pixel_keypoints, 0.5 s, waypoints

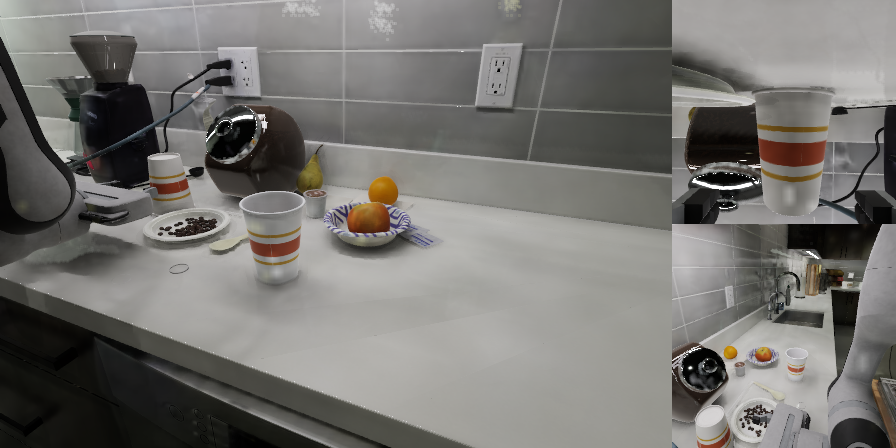R -374 -63 696, 42 -36 83, -91 -16 39, 77. Camera 296, 0 -91 -41

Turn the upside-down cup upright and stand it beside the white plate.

R246481542327454535289444535
